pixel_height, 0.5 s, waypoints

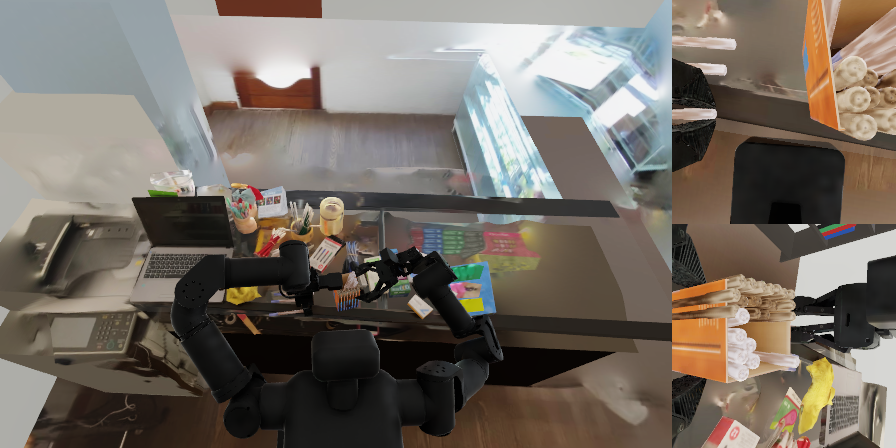R 76 1121 503, -83 52 -20, -22 2 97, 72. L -74 1170 447, 7 100 -1, 12 -2 -99, 10. Camera 1206, 1 82 57, 100 -2 0

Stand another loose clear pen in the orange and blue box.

R352289085500501500492 L327286150505491463493
